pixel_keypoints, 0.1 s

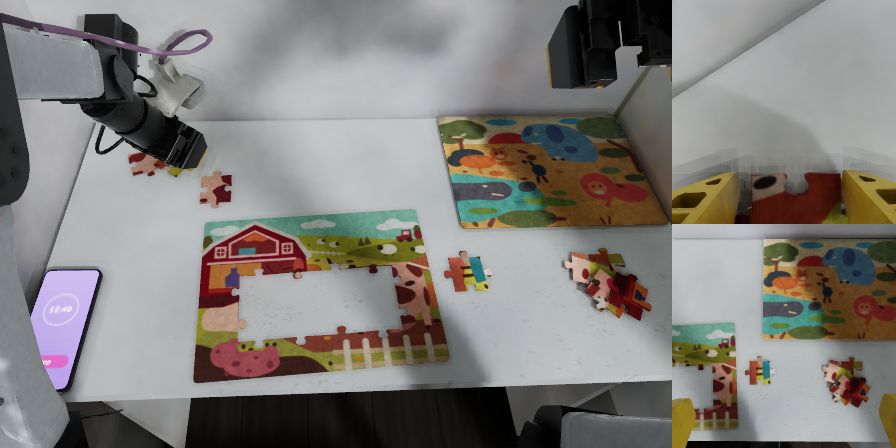R 242 -127 394, -5 8 100, 100 -5 5, 94. L -247 -120 748, 19 18 96, 88 41 -25, 53. Camera 571, 2 -56 -83

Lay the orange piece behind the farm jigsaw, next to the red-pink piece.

R892151500 L299344496359402498328380494
